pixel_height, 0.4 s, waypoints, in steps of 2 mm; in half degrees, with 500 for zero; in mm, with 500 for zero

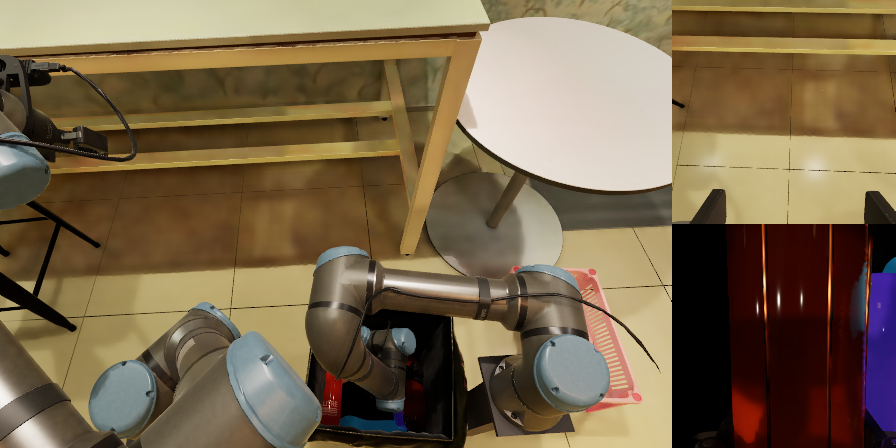R 230 1401 235, 58 73 -35, -81 55 -19, 72. L -462 513 472, -4 89 46, 100 0 8, 87. Camera 1548, -2 85 53, 100 2 0

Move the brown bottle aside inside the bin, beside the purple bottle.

R413387073500500499515
